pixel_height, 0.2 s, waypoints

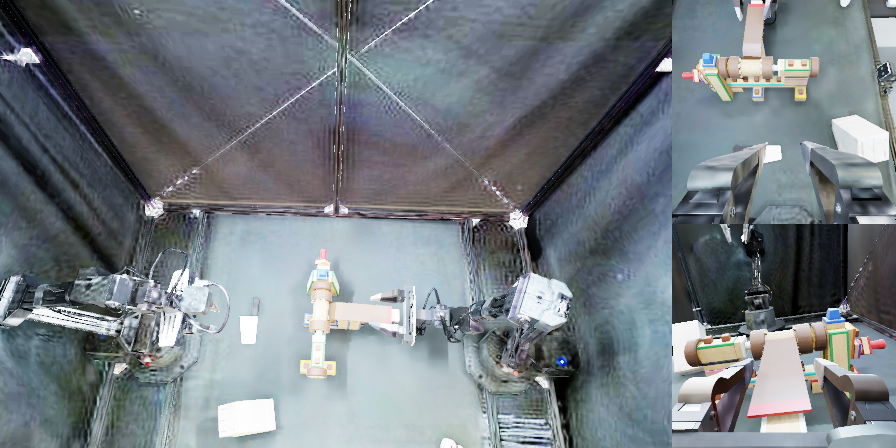R 128 1105 295, -100 3 9, 9 12 99, 60. L -245 916 227, 58 81 -2, -4 1 -100, 29. Camera 1246, 2 90 44, 100 -2 0

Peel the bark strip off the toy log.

R379315122499499497501 L215317332500499499501
